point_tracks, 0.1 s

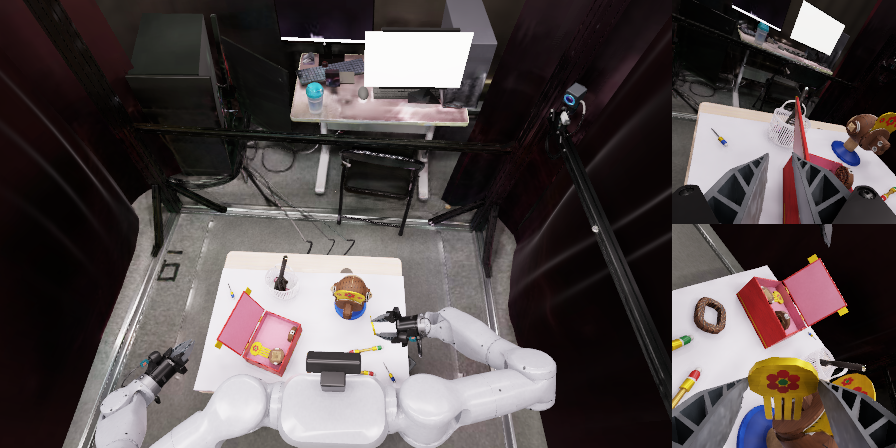R 137 354 1274, -90 14 41, -26 -92 -28, 49. L -470 390 1214, 47 -53 71, 85 6 -52, 17. Camera 1518, -1 -54 -84
0: (410.6, 326.7, 1.225)
1: (378.4, 336.1, 1.283)
2: (373.7, 318.9, 1.264)
10: (162.2, 373.7, 1.129)
11: (195.4, 345.1, 1.204)
12: (188.0, 342.6, 1.223)

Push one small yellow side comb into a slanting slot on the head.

0: (413.6, 326.7, 1.227)
1: (379.4, 328.0, 1.281)
2: (378.3, 321.2, 1.275)
